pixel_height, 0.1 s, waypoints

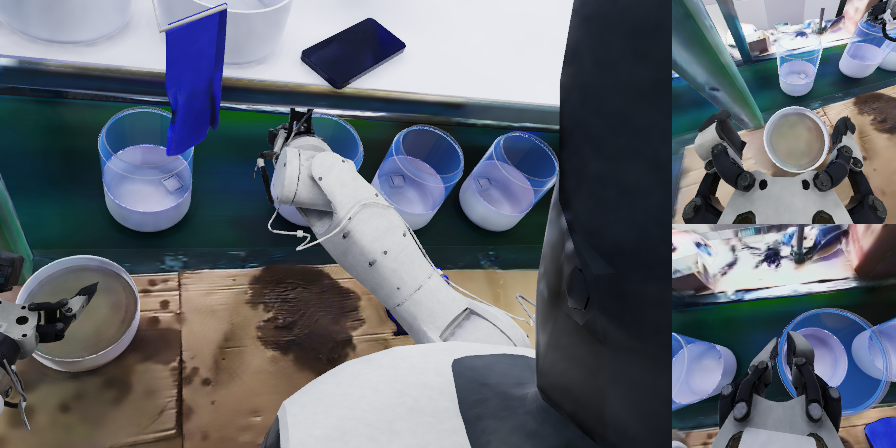R 97 670 664, -8 50 86, 100 4 7, 11. L -207 657 325, 8 27 96, 100 2 -9, 120. Camera 879, 21 80 57, 97 -26 0

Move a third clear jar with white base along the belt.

R292133199495505500489
